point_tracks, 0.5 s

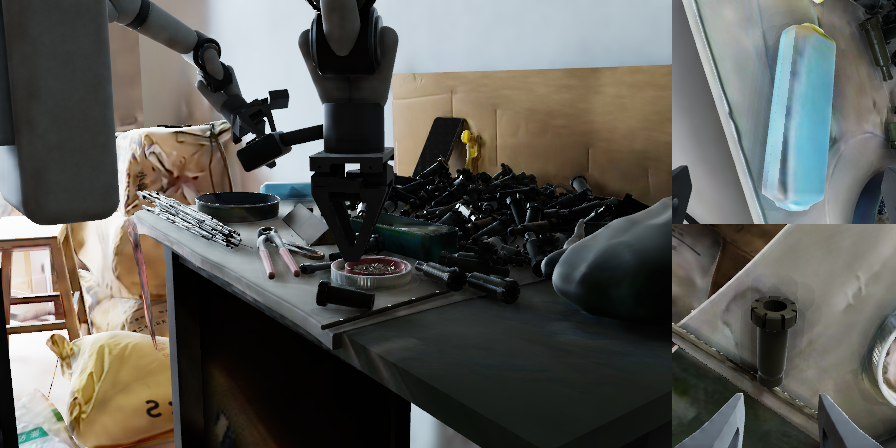R 18 20 629, 1 98 20, 19 -20 96, 34. L -127 -144 1298, 64 73 -23, 15 -42 -90, 89. Camera 210, 0 -98 -20
0: (353.9, 118.8, 0.605)
1: (350.1, 251.9, 0.603)
2: (359.4, 238.8, 0.656)
10: (235.2, 109.5, 1.326)
11: (273.6, 136.4, 1.249)
12: (270.2, 165.1, 1.347)

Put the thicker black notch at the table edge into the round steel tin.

0: (351.0, 135.3, 0.606)
1: (346.2, 268.4, 0.604)
2: (355.4, 253.7, 0.657)
10: (235.1, 109.6, 1.326)
11: (273.6, 136.5, 1.249)
12: (270.2, 165.1, 1.347)
